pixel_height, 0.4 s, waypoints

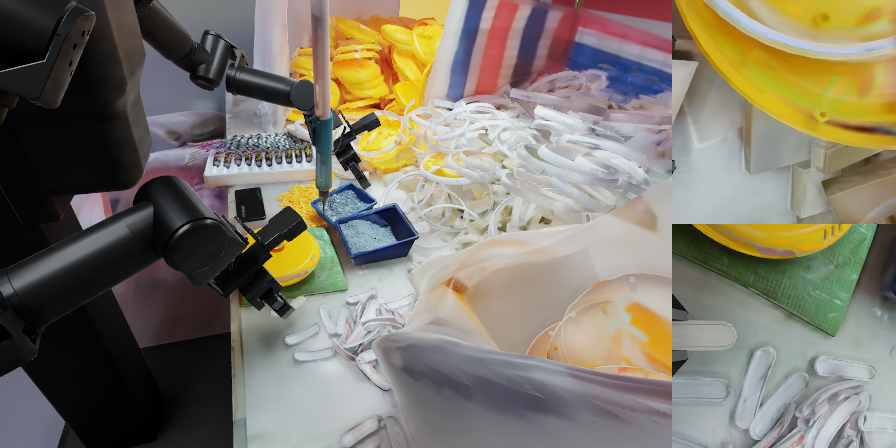R -104 558 505, 35 90 26, 59 0 -81, 19. L 75 594 1037, 49 86 12, 23 0 -97, 70. Camera 613, 0 59 81, 100 1 0

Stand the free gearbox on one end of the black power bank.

R283306056500500500490 L363180017500500500473
